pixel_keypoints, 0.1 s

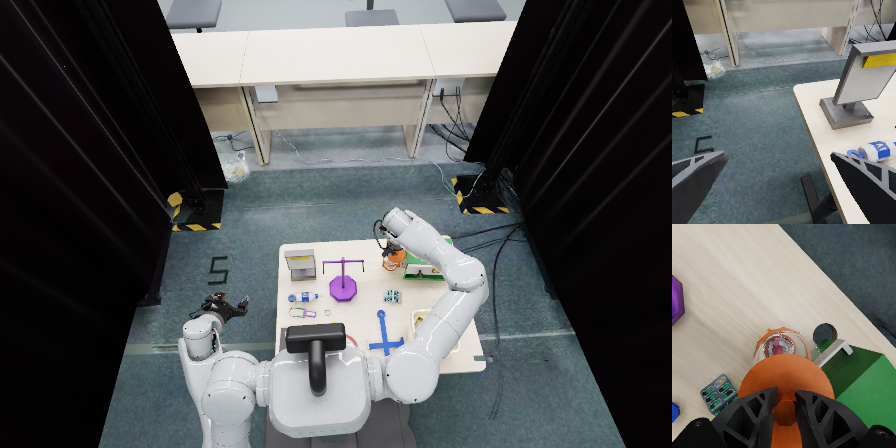R 235 109 1393, 7 41 91, 71 -66 24, 16. L -363 259 1263, 16 -31 94, 98 14 -12, 79. Camera 1414, -2 -56 -83

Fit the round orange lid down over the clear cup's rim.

R562524499557543501561537498
